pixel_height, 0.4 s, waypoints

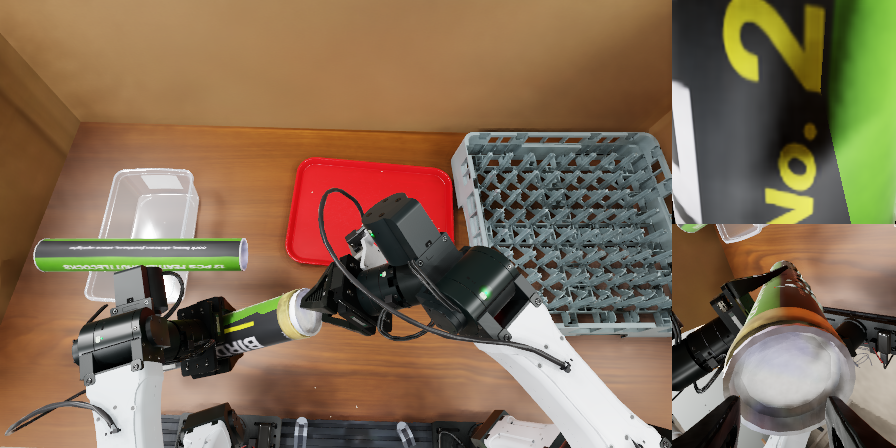R -17 536 111, -74 66 -8, 66 70 -29, 42. L -167 681 96, 43 88 19, -21 -11 97, 68. Camera 891, 1 91 41, 100 -1 0

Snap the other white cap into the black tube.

R313312342500501500499 L233334210500500500459
